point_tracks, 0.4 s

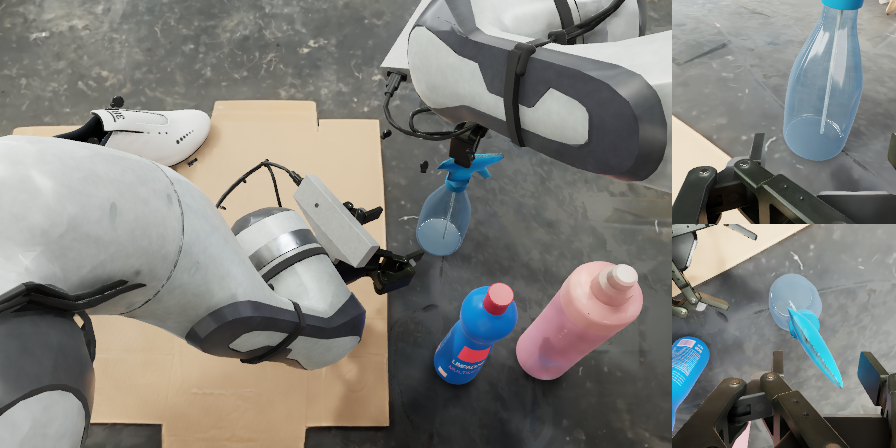R 175 -105 744, 3 47 88, 47 -79 40, 58. L 96 12 865, 74 -28 62, 61 67 -42, 88. Camera 855, 0 -49 -87
0: (491.2, 77.7, 0.638)
1: (460.5, 164.7, 0.729)
2: (483.5, 120.5, 0.759)
10: (342.0, 257.3, 0.791)
11: (425.0, 257.4, 0.842)
12: (377.4, 208.2, 0.888)

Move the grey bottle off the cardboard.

0: (492.9, 72.5, 0.628)
1: (462.0, 160.7, 0.719)
2: (484.0, 114.7, 0.750)
10: (344.2, 255.7, 0.768)
11: (431.0, 256.5, 0.816)
12: (383.9, 203.0, 0.860)
